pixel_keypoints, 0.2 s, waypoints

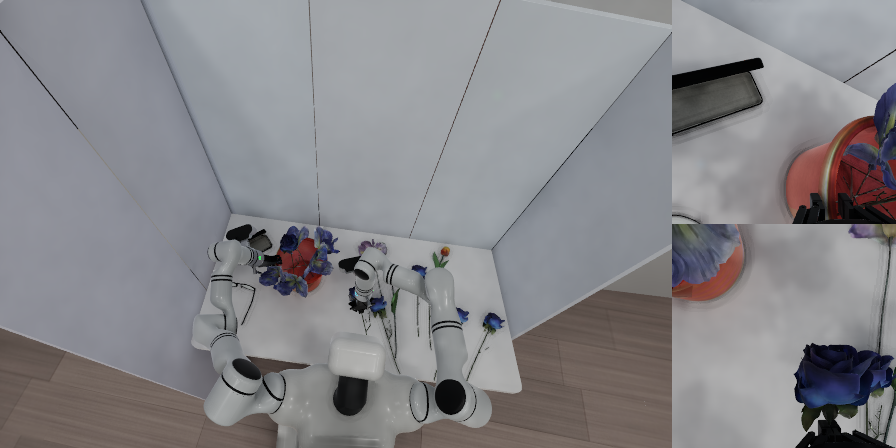R 89 308 1266, 0 59 81, 98 -17 13, 2. L -223 144 1324, 32 19 93, 92 -29 -26, 21. Camera 1361, 1 -53 -85

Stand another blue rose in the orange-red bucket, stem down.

R527606498524628499527627498 L424553500444556502438559498
